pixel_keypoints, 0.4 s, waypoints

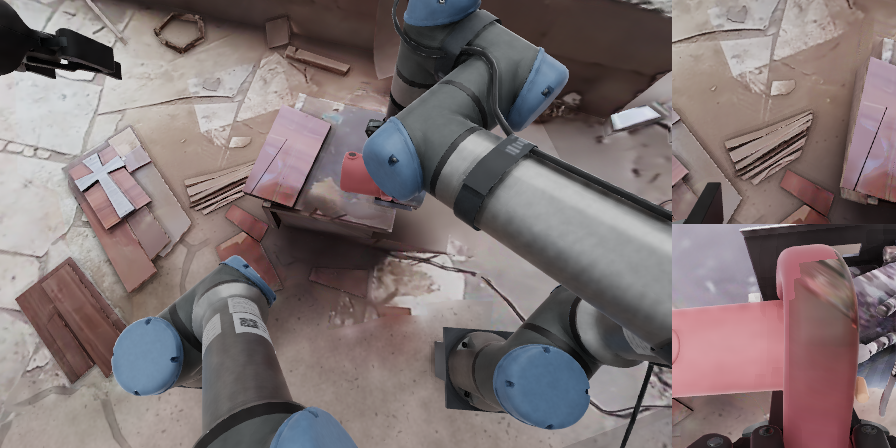R 118 -121 625, 0 41 91, 95 28 -13, 26. L -340 -208 437, 5 -16 99, 100 4 -5, 88. Camera 758, -2 -31 -95

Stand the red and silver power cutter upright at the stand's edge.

R577284666558371590567374596
